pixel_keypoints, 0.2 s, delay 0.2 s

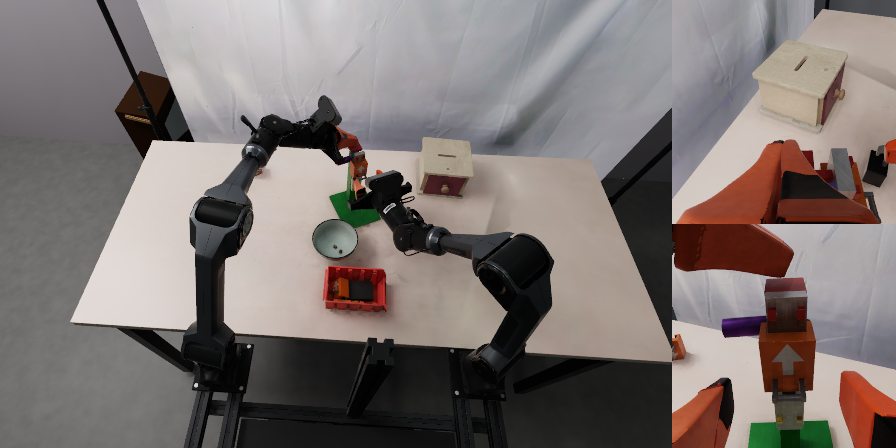R 82 -113 951, -36 -63 69, 93 -29 22, 62. L 39 -215 954, 83 -4 55, 36 79 -49, 0. Camera 943, 2 -54 -84

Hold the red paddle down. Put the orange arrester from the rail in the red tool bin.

R545459535510427532540414533 L475369500517379500514371500
